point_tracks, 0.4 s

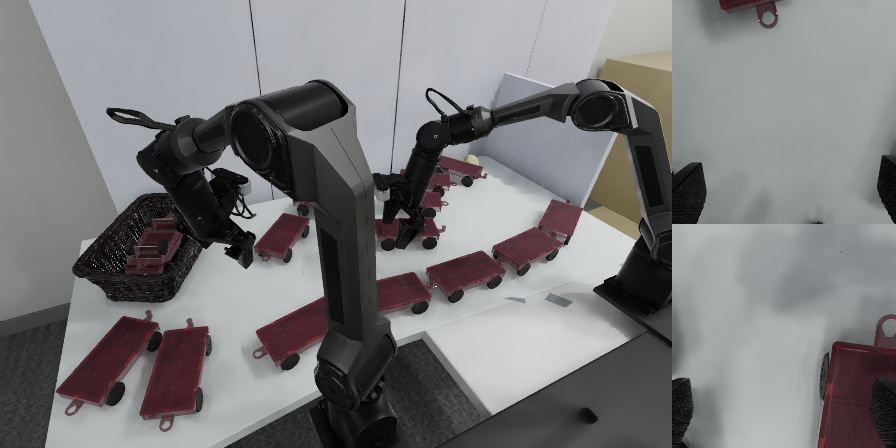R 130 16 815, -27 84 48, -16 -53 83, 94. L -198 49 664, 11 63 77, 85 34 -40, 92. Camera 569, 0 -81 -58
0: (414.2, 183.4, 0.758)
1: (402.2, 245.9, 0.767)
2: (387.0, 218.1, 0.862)
10: (200.8, 206.8, 0.572)
11: (250.5, 262.4, 0.642)
12: (205.2, 239.7, 0.687)

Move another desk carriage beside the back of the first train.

0: (419.1, 168.9, 0.778)
1: (409.6, 230.1, 0.795)
2: (397.6, 203.3, 0.890)
10: (171.7, 198.7, 0.585)
11: (225.9, 246.3, 0.669)
12: (176.7, 229.9, 0.699)
